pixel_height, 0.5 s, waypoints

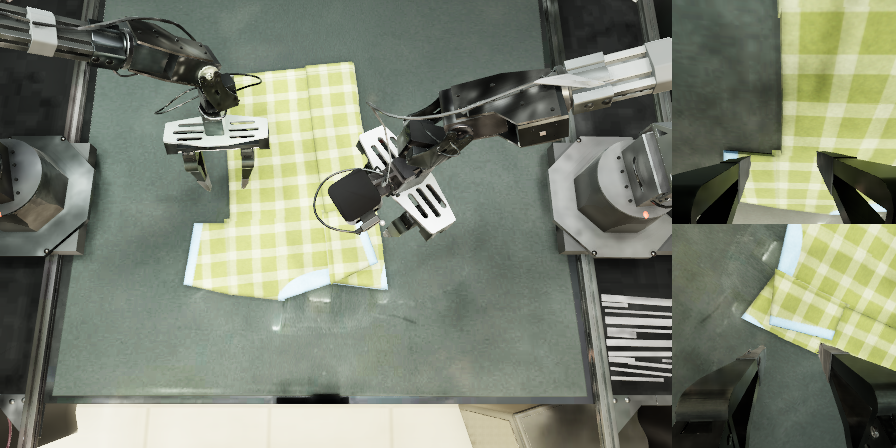R 59 700 210, -31 93 -21, -55 0 84, 39. L -176 809 302, 1 94 -34, 99 3 10, 46. Camera 862, 0 96 28, 100 0 0

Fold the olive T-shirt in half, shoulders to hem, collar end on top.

R379270082502569492499 L228179059501498497501
